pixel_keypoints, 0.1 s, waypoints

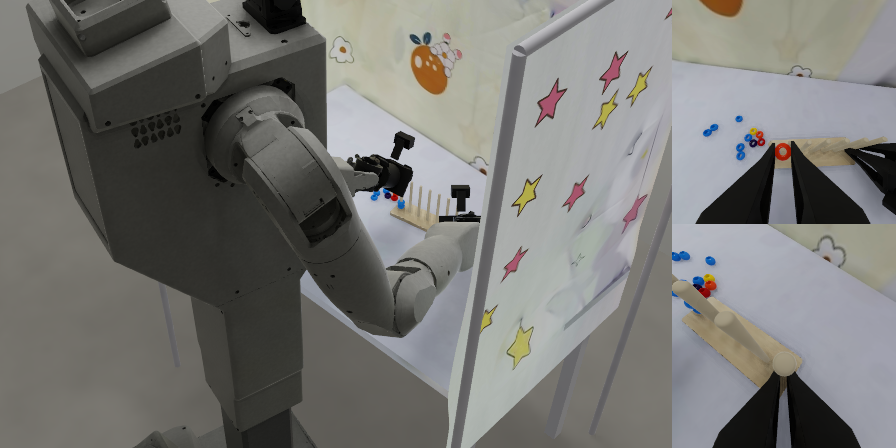R 289 10 2215, -1 -3 100, 100 0 1, 7. L 167 -114 2195, 49 -2 87, 79 42 -44, 18. Base. Camera 1563, 0 -72 -69

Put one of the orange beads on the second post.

R625509501614507501622507501 L551430502578435502568427501 B499500500
